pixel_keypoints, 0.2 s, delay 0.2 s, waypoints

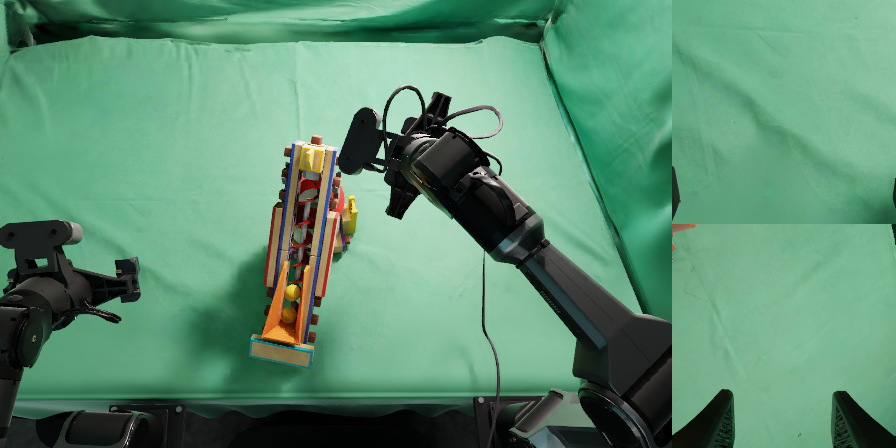R 97 -98 697, -5 -20 98, 35 -92 -18, 43. L -327 60 675, -7 -25 97, 100 -7 5, 99. Camera 851, 1 -38 -92

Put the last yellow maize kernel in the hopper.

R684376514651406512668348514 L217621502307561502213572502
